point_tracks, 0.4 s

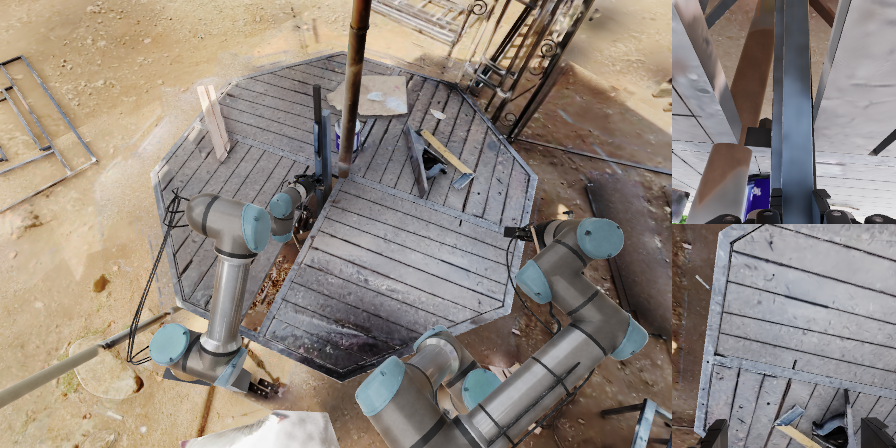R 505 29 988, 5 1 100, -99 -12 5, 87. L -77 -196 1517, 38 -45 81, -92 -31 26, 22. Camera 1298, 0 -49 -87
0: (548.5, 236.1, 0.868)
1: (545.6, 237.5, 0.985)
2: (504.7, 232.5, 0.991)
10: (304.2, 187.0, 1.419)
11: (312.7, 174.8, 1.522)
12: (322.0, 177.7, 1.511)

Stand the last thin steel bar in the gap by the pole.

10: (304.7, 186.5, 1.426)
11: (315.5, 175.6, 1.527)
12: (319.9, 176.9, 1.522)
